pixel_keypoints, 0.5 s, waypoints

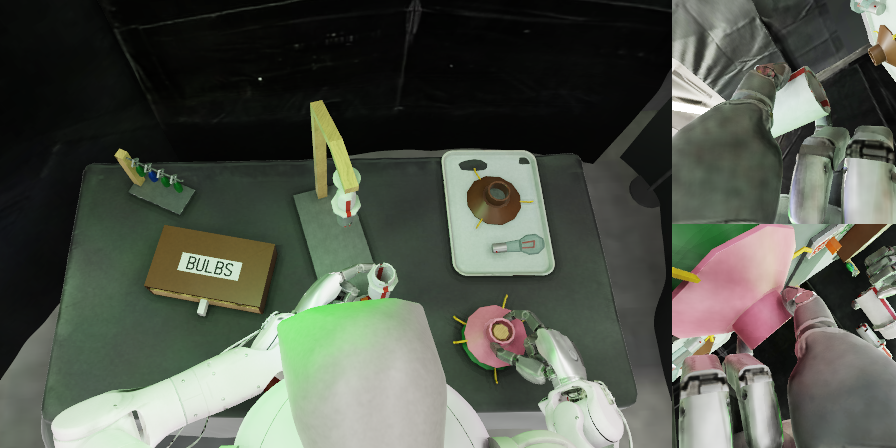R 331 220 1097, -63 -10 77, -53 78 -34, 49, tips -53 -66 200, -51 -128 200, -26 -78 97, -6 -80 91, 13 -86 81. L 83 127 1052, 98 0 20, -11 -83 54, 40, tips -48 73 196, -48 124 197, -25 79 97, -4 81 92, 15 86 82. Camera 1169, 0 -40 -92

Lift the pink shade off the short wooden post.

R734683450679639453667675457t500501500m500500500l500500500 L482602500541583497545616503t500500500i500500500l500500500
